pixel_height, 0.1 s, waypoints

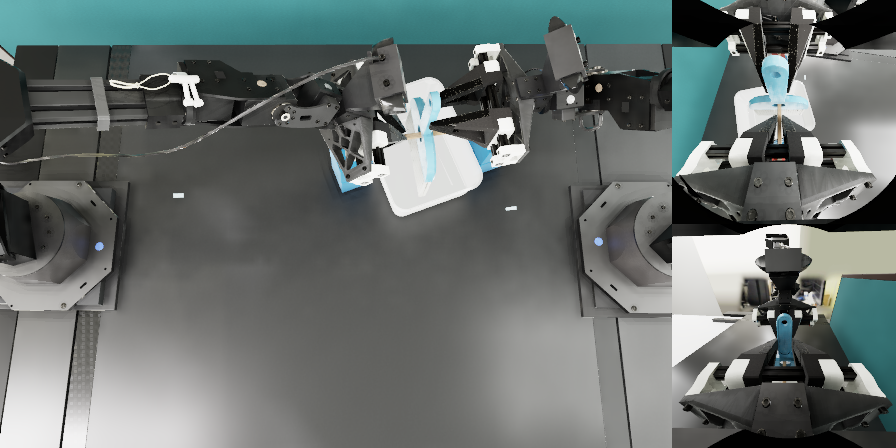R 117 623 297, -99 0 -14, -14 1 99, 24. L 73 670 289, 73 68 9, 13 -1 -99, 6. Camera 815, -2 97 24, 100 2 0

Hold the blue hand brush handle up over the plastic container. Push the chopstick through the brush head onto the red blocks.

R437114189500501500476 L398133145500500499494
